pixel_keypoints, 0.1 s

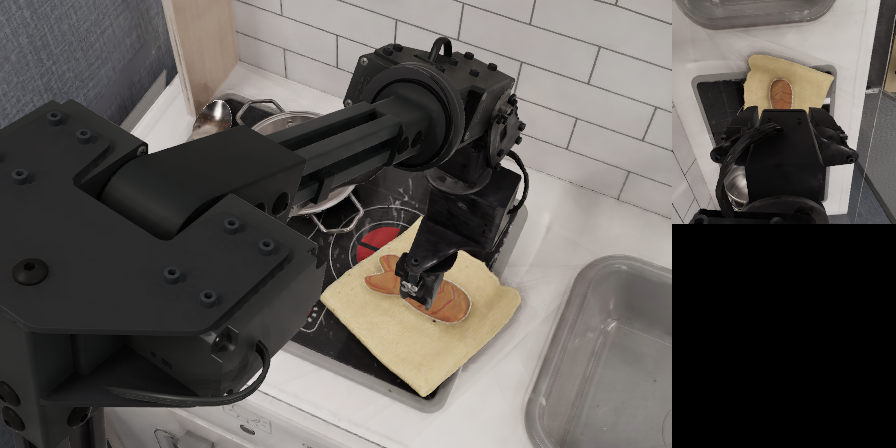R 68 22 618, -3 57 82, -50 70 -50, 55. Camera 598, 0 -55 -83

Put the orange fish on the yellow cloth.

R626370498629482500576611497
